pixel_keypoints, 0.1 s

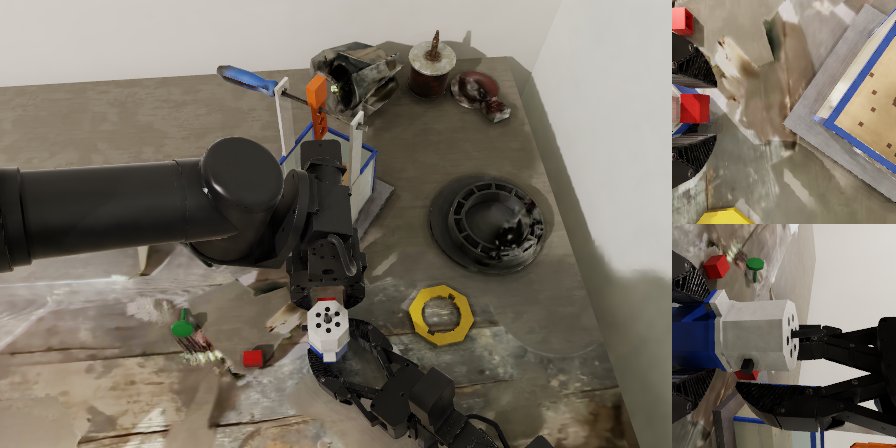R -10 166 763, -73 -48 49, 67 -64 37, 53. L -11 103 747, 1 50 87, 100 -5 2, 41. Camera 777, 0 -50 -86

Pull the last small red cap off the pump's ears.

R559755500485687510501662490 L490558502515612501468616501
